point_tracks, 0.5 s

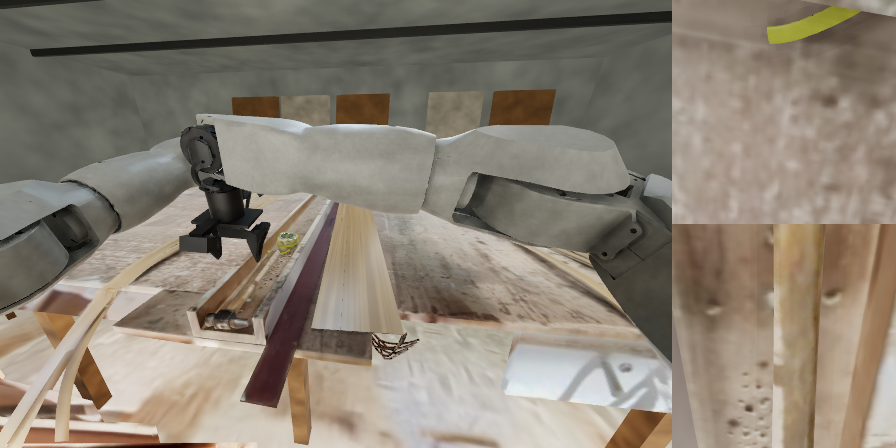R -198 61 457, -3 87 49, -99 -8 8, 79. L -292 -15 692, 9 87 49, 5 49 -87, 89. Base. Camera 341, 0 -94 -35
0: (225.4, 199.4, 0.398)
1: (261.8, 256.6, 0.453)
2: (214.6, 252.3, 0.461)
10: (227.7, 181.5, 0.633)
11: (234.4, 228.2, 0.645)
12: (245.7, 211.3, 0.740)
base: (0.000, 0.000, 0.000)

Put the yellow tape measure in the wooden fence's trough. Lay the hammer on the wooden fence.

done
